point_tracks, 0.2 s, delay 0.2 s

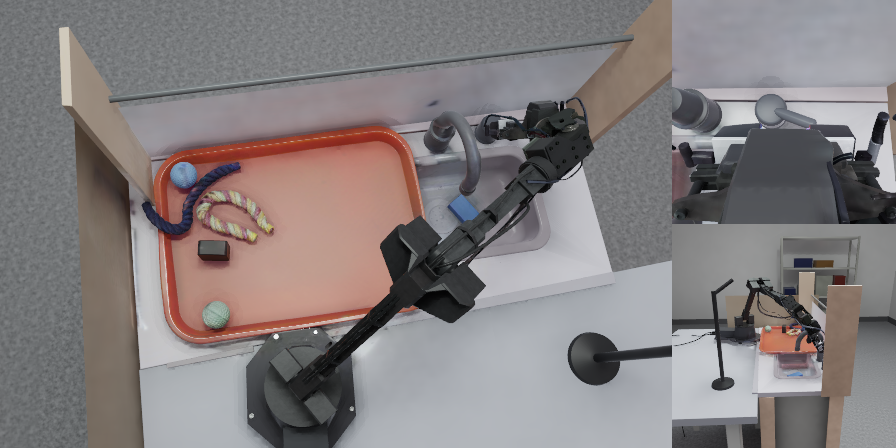R 275 -146 869, -11 -28 95, 99 -13 7, 27. Camera 947, 5 -27 -96
0: (557.9, 137.3, 0.755)
1: (504.9, 127.7, 0.867)
2: (535.1, 124.0, 0.871)

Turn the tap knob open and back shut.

0: (556.4, 106.9, 0.774)
1: (525.5, 100.9, 0.890)
2: (538.8, 98.1, 0.887)
